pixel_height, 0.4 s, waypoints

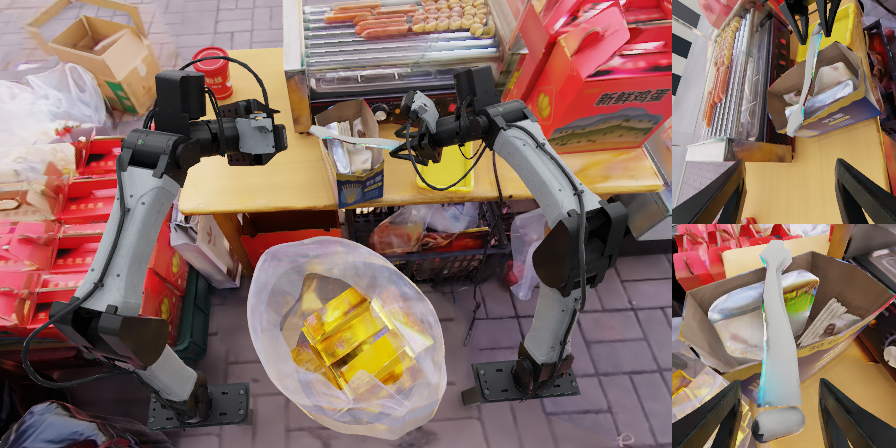R 117 655 555, -81 54 21, 26 1 97, 54. L -125 543 495, 67 49 55, 8 69 -72, 63. Camera 816, -2 88 48, 100 2 0

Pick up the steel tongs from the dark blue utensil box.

R398143161500500500496 L275131273500500500499
